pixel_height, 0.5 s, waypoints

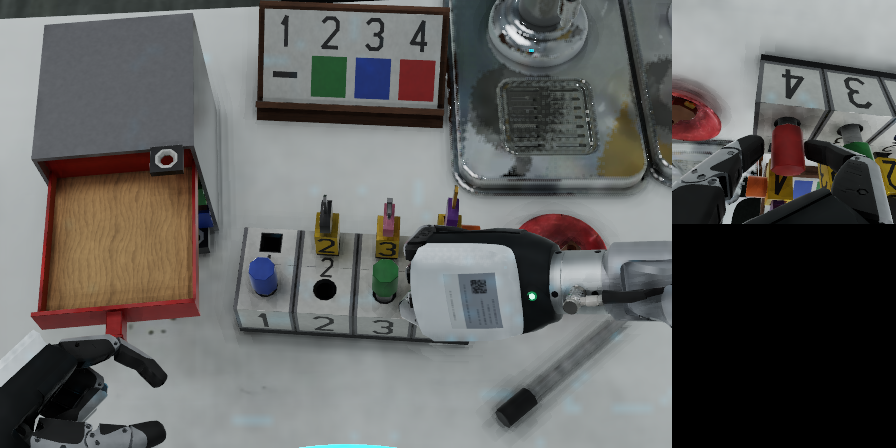R 88 759 343, -5 86 51, -100 0 -10, 31, tips 11 109 169, 8 161 177, -1 112 105, -22 117 102, -41 128 102. L -164 676 211, 96 27 3, -11 30 95, 41, tips 13 106 164, 20 168 177, 17 111 102, 38 117 97, 57 126 94. Camera 843, -2 88 48, 100 3 0

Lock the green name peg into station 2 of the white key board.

R429304126496497500507t500500500i500500500r500500500l500500500 L151404166500500500506t500501500i500500500l500500500
